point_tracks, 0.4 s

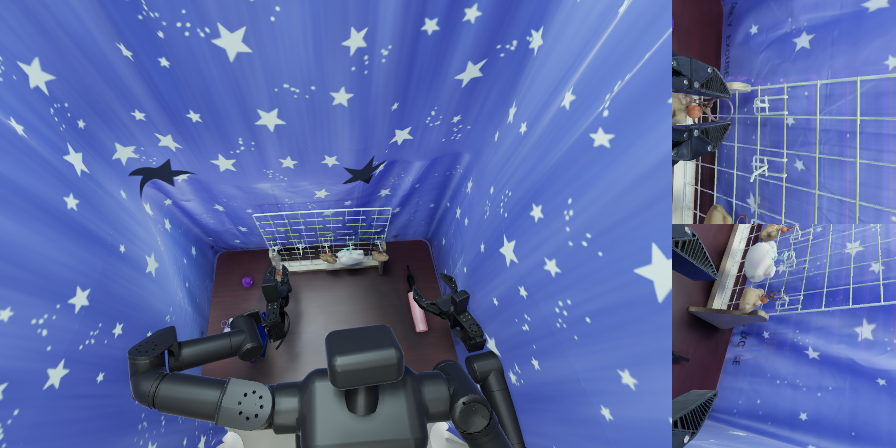R 320 189 1103, -38 -57 73, 91 -37 19, 108. L -211 166 1143, -9 -61 79, 99 -11 3, 29. Camera 1316, -2 -49 -87
0: (447.4, 302.6, 1.016)
1: (410.2, 284.5, 1.091)
2: (441.0, 270.0, 1.115)
10: (277.0, 294.7, 1.048)
11: (285.5, 268.3, 1.143)
12: (272.1, 269.9, 1.142)

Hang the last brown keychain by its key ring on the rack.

0: (447.4, 302.6, 1.016)
1: (410.2, 284.5, 1.091)
2: (440.9, 270.0, 1.115)
10: (271.5, 289.1, 1.042)
11: (277.9, 261.4, 1.130)
12: (268.4, 262.5, 1.129)
